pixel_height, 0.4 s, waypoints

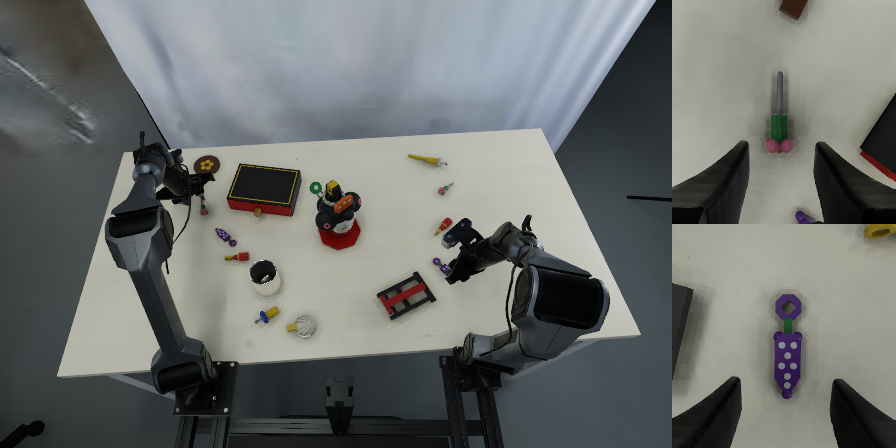R 294 869 411, -19 96 21, 76 1 65, 49. L -405 864 622, 5 98 21, 92 -12 37, 35. Camera 934, -1 85 53, 100 1 0

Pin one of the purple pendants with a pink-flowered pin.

R448270014500499500490 L202206015501499497491
